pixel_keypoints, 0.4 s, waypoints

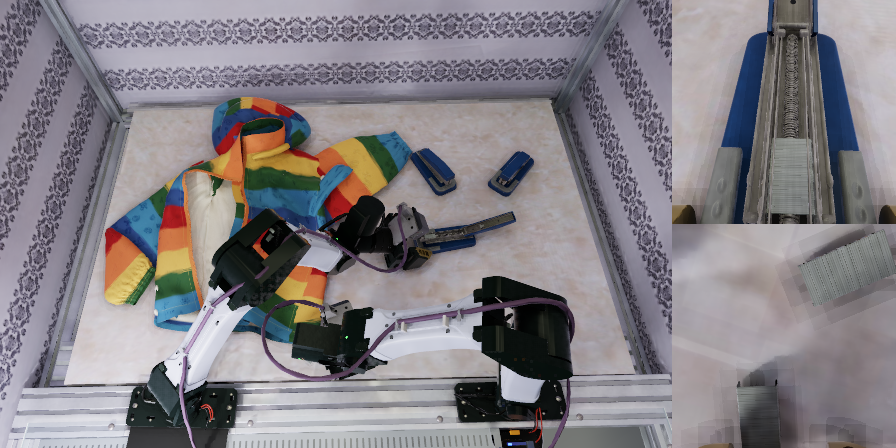R 26 260 932, -3 33 94, 94 -30 13, 28. L 192 38 1058, 92 3 40, 19 85 -50, 59. Camera 953, -1 -49 -87

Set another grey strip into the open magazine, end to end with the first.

R515693504498705503523691505 L539523501590545504582507497
